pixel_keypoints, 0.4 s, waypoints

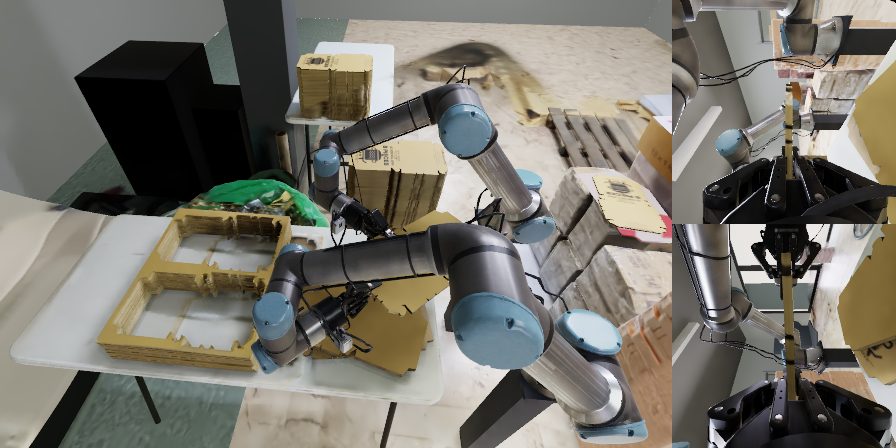R 160 47 975, 71 50 -50, 1 70 71, 12. L 97 150 865, 81 -43 41, 0 70 72, 10. Camera 948, 0 -70 -71

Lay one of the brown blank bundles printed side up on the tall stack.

R525493498558522503557529494 L500629500539595497539586503
